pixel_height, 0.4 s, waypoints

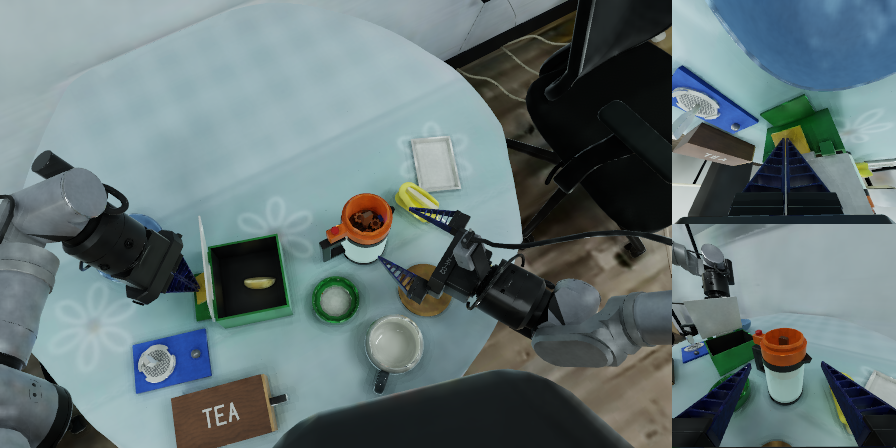R 105 740 287, -84 7 54, 54 -1 84, 103. L -249 807 214, 39 91 -13, 31 0 95, 4. Camera 867, 0 92 38, 100 0 0

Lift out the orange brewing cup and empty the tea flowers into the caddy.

R370221123500501500501 L193286061500500500499
